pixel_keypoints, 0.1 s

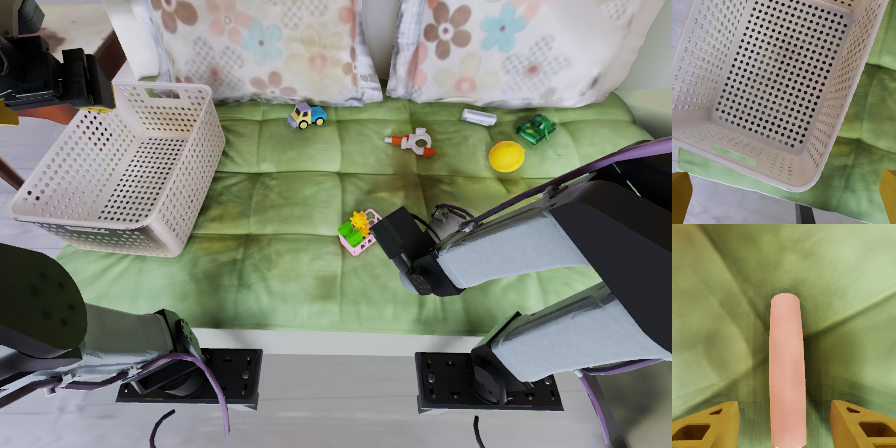R 183 52 652, 33 -12 94, 85 46 -24, 42. L -340 -140 396, -13 11 98, 97 -20 15, 93. Camera 570, 0 -55 -83

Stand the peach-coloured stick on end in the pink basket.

R586562506575530507606553504 L131232499273318501167339498
